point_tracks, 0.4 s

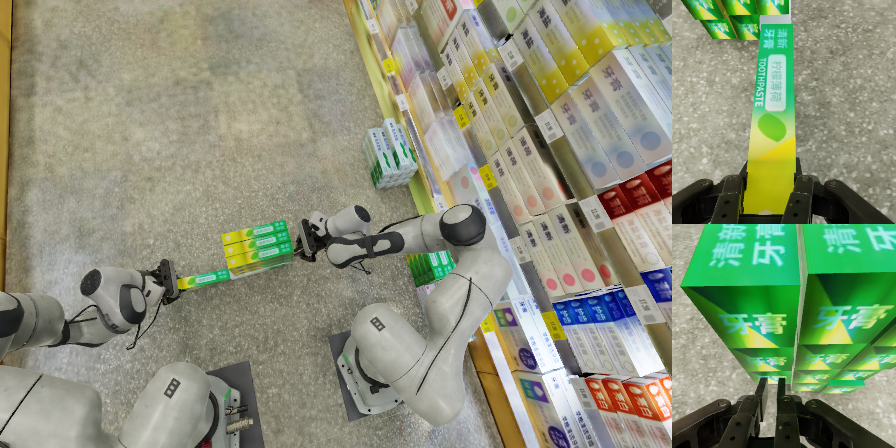R -156 111 1267, -70 40 60, -29 -92 28, 13. L -559 221 1182, 22 21 95, 29 92 -27, 38. Camera 1317, 13 -33 -94
0: (316.2, 241.2, 1.195)
1: (296.8, 256.6, 1.262)
2: (294.6, 248.7, 1.272)
10: (156.3, 284.0, 1.068)
11: (182.2, 293.1, 1.174)
12: (179.6, 277.6, 1.190)

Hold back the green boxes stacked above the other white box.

0: (316.1, 241.4, 1.192)
1: (296.7, 256.9, 1.259)
2: (294.5, 249.0, 1.268)
10: (167.1, 282.3, 1.075)
11: (190.7, 286.8, 1.186)
12: (189.8, 281.5, 1.192)
